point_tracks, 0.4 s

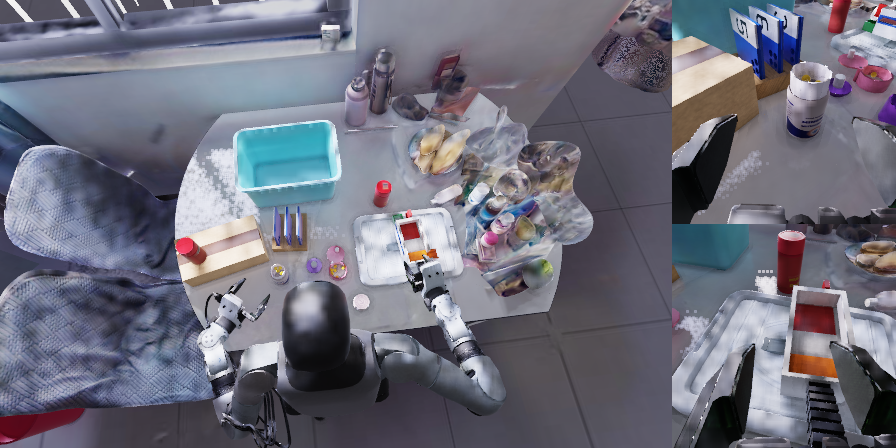R 218 103 977, -30 -68 67, 94 -32 10, 49. L -221 180 980, 52 -66 54, 84 50 -21, 78. Camera 1068, -1 -37 -93
0: (437.3, 297.3, 0.897)
1: (403.9, 265.8, 0.974)
2: (427.3, 257.3, 0.981)
10: (225.0, 325.4, 0.915)
11: (269.6, 299.5, 0.970)
12: (241.2, 280.3, 0.990)

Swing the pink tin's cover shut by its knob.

0: (431.0, 290.5, 0.902)
1: (396.3, 261.4, 0.977)
2: (418.9, 251.0, 0.984)
10: (233.9, 326.6, 0.941)
11: (277.6, 302.0, 0.991)
12: (250.2, 282.3, 1.013)
